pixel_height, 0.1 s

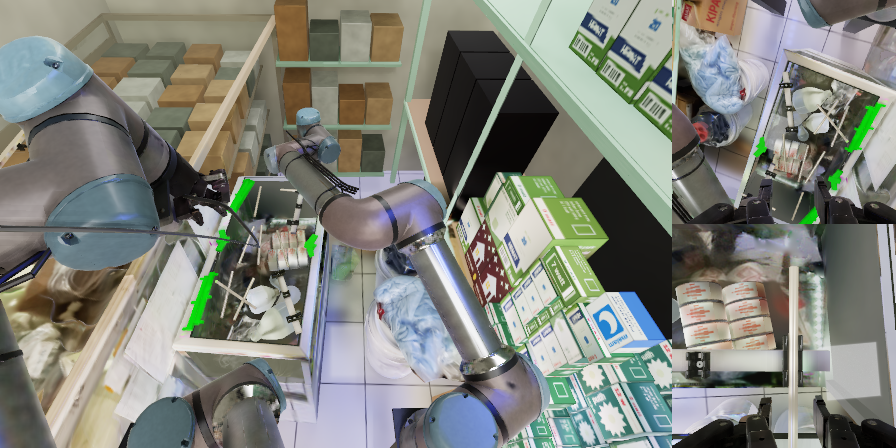R -82 863 937, 0 100 0, 7 0 100, 37. L -209 411 385, 13 92 38, -94 24 -26, 36. Camera 894, 1 75 66, 100 -1 0

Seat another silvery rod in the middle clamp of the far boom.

R312185052500500500499 L209213483500500500499
